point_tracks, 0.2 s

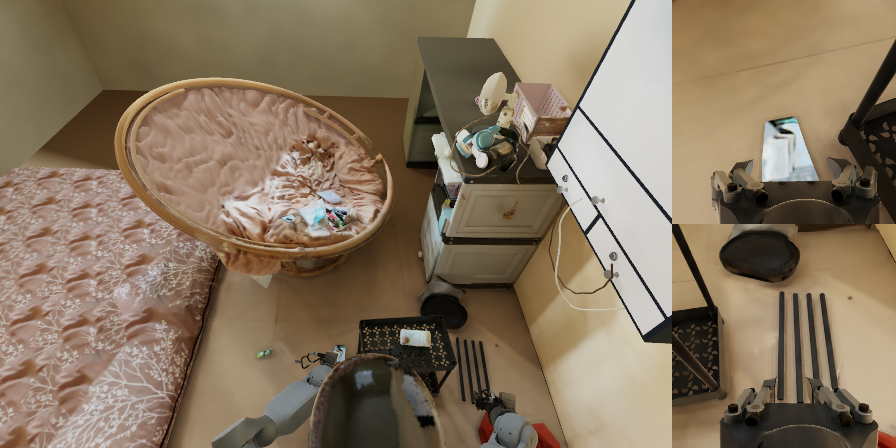R 510 599 1258, 8 10 99, 99 9 -8, 32. L 9 561 1475, 17 13 98, 96 20 -20, 82. Camera 1489, 0 -69 -73
0: (492.5, 407.2, 1.139)
1: (472.7, 392.3, 1.260)
2: (487.8, 394.3, 1.256)
10: (332.9, 366.9, 1.358)
11: (350.1, 362.6, 1.465)
12: (326.4, 355.9, 1.485)

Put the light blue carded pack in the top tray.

0: (492.5, 407.2, 1.139)
1: (472.6, 392.3, 1.260)
2: (487.9, 394.2, 1.256)
10: (332.9, 366.0, 1.380)
11: (349.3, 361.8, 1.487)
12: (326.6, 355.4, 1.506)
